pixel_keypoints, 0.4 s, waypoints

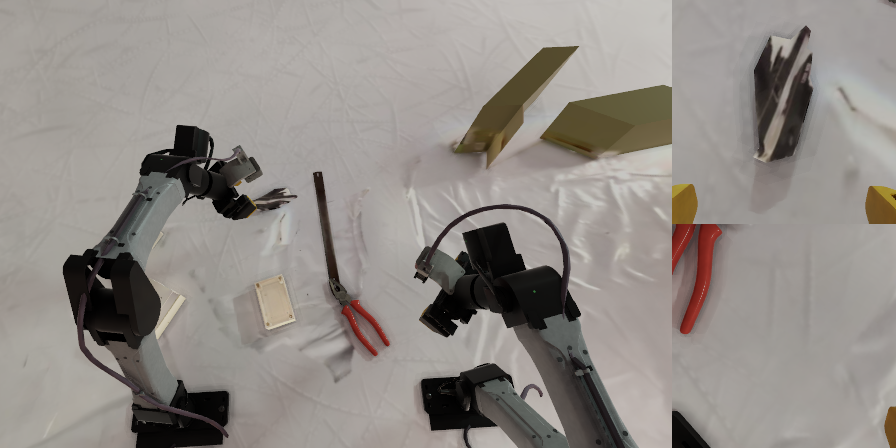R 203 134 708, -27 20 94, 57 -75 32, 93. L -222 -73 879, 42 10 90, 53 77 -34, 72. Camera 886, 0 -39 -92

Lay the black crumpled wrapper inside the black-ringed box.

R643601500589641499619566501 L375438494420472493405432491
